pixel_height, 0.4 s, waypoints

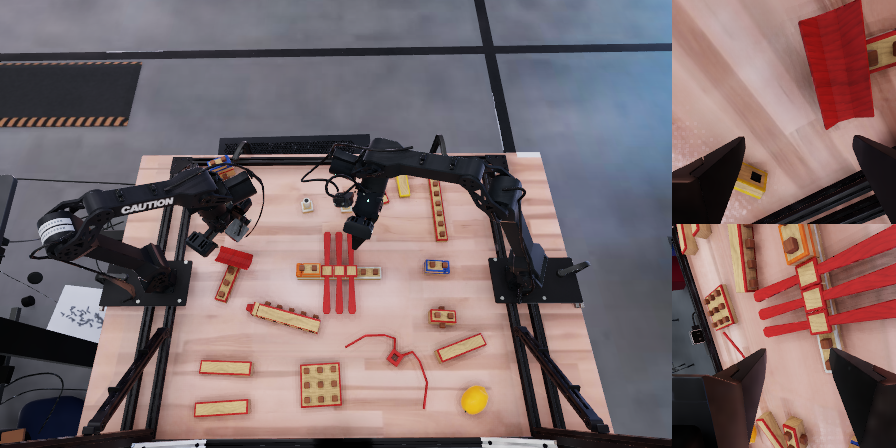R 53 884 363, -22 79 -58, 26 61 75, 43. L -286 939 410, -4 100 2, -56 -1 -83, 77. Camera 1024, 0 91 42, 100 0 0

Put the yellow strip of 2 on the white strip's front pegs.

R359239140497498503501 L218202082497556497502
